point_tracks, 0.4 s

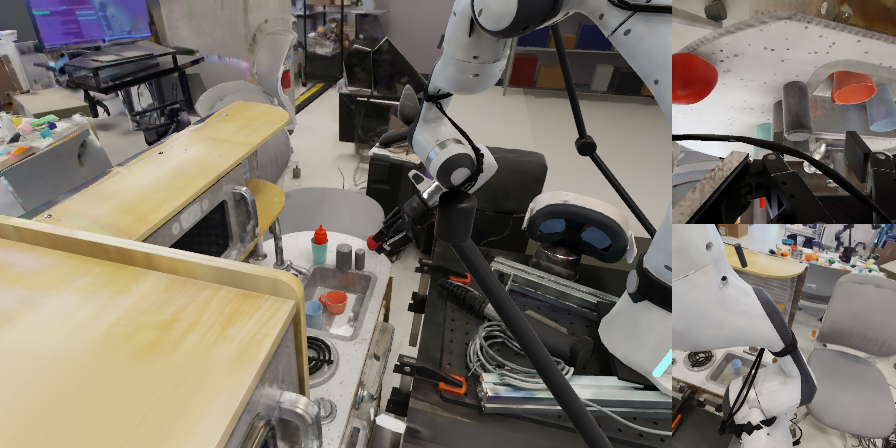R 109 53 1077, -71 63 33, 3 49 -87, 50. Camera 747, 0 -86 -52
0: (414.3, 214.9, 1.037)
1: (376.9, 237.6, 1.107)
2: (380.1, 252.0, 1.046)

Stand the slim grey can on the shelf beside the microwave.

0: (413.5, 214.0, 1.043)
1: (376.2, 235.8, 1.114)
2: (379.4, 250.9, 1.054)
